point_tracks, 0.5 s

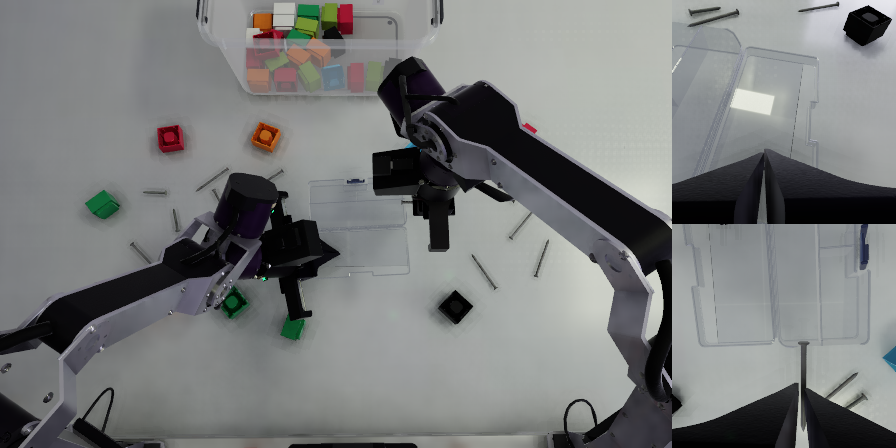R 119 -31 714, 1 24 97, 0 -97 24, 2. L -7 41 750, 68 2 73, 21 95 -23, 0. Camera 751, -2 -24 -97
0: (443.3, 169.8, 0.597)
1: (426.9, 208.3, 0.711)
2: (426.2, 192.1, 0.716)
10: (263.2, 255.5, 0.663)
11: (332.6, 260.6, 0.748)
12: (329.6, 246.7, 0.752)

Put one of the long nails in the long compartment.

0: (393.7, 172.5, 0.609)
1: (385.7, 209.8, 0.723)
2: (384.8, 195.5, 0.727)
10: (262.0, 258.4, 0.667)
11: (330.1, 264.3, 0.753)
12: (327.0, 250.5, 0.758)
